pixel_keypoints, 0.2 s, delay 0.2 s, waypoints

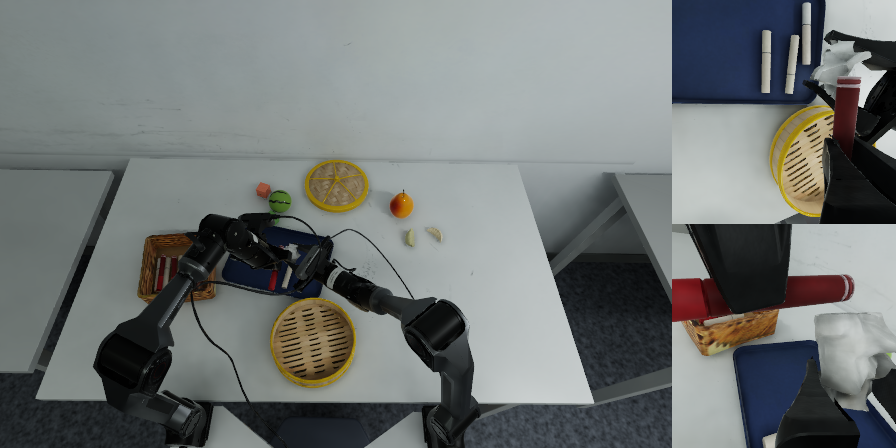R -112 78 1001, -79 -37 48, 55 -78 30, 43. L -144 96 917, 32 38 87, 94 -2 -34, 13. Camera 1045, 2 -54 -84

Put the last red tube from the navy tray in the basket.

R491577504450560506462535504 L414535499444560502436560497
